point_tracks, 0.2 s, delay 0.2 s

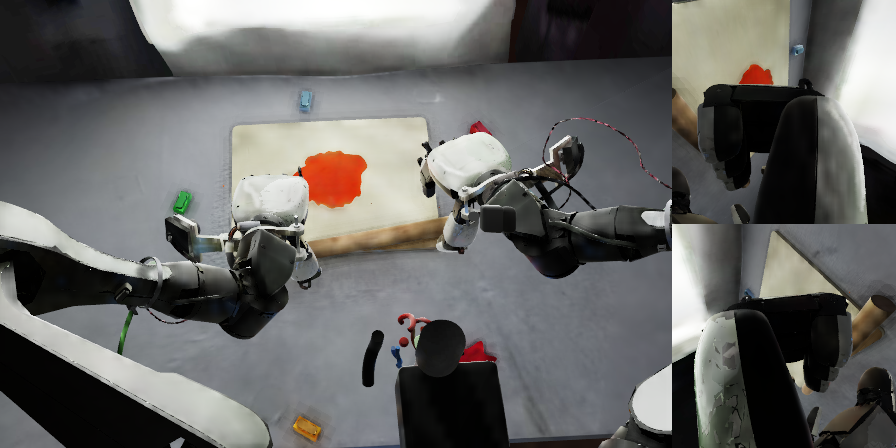R 143 -15 1066, -62 43 65, 19 89 -41, 62, tips 41 116 71, 43 29 79, 27 74 5, 42 71 -8, 54 69 -23. L -45 25 1053, 20 41 89, -19 -88 44, 59, tips 1 -110 82, -1 -25 83, 20 -69 19, 39 -66 14, 58 -65 9. Camera 1013, 0 -45 -89
0: (506.8, 171.3, 0.988)
1: (432.6, 186.9, 1.083)
2: (447.3, 239.9, 1.049)
3: (0.041, 0.116, 0.071)
4: (0.043, 0.029, 0.079)
5: (0.027, 0.074, 0.005)
6: (0.042, 0.071, -0.008)
7: (0.054, 0.069, -0.023)
10: (279.4, 204.3, 0.946)
11: (297.7, 217.0, 1.070)
12: (307.9, 268.4, 1.035)
13: (0.001, -0.110, 0.082)
14: (-0.001, -0.025, 0.083)
15: (0.020, -0.069, 0.019)
16: (0.039, -0.066, 0.014)
17: (0.058, -0.065, 0.009)

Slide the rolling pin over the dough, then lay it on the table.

0: (500.0, 170.9, 0.997)
1: (428.6, 189.7, 1.093)
2: (443.9, 241.7, 1.056)
10: (281.0, 204.6, 0.946)
11: (299.8, 216.8, 1.070)
12: (310.1, 269.3, 1.035)
